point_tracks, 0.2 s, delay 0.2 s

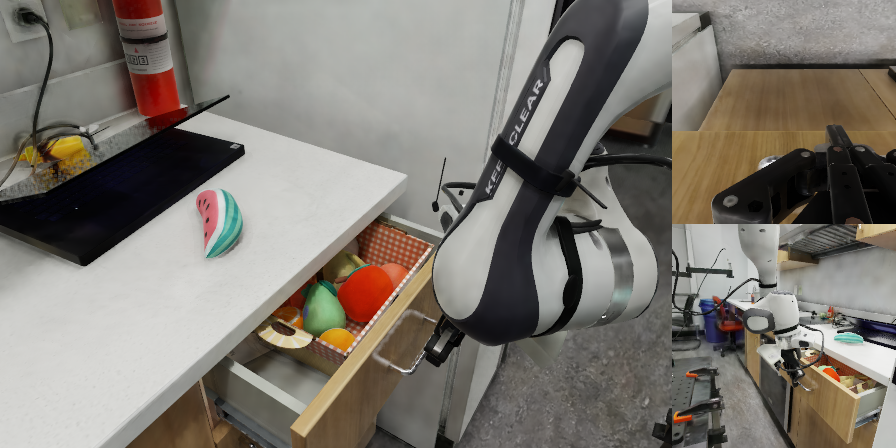R 132 175 654, -19 73 66, -56 47 -68, 0. Camera 610, 0 -82 -58
0: (469.5, 299.2, 0.575)
1: (439.1, 351.2, 0.660)
2: (432.7, 361.0, 0.647)

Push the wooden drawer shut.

0: (385.7, 271.9, 0.634)
1: (359.0, 315.2, 0.726)
2: (351.6, 323.6, 0.712)
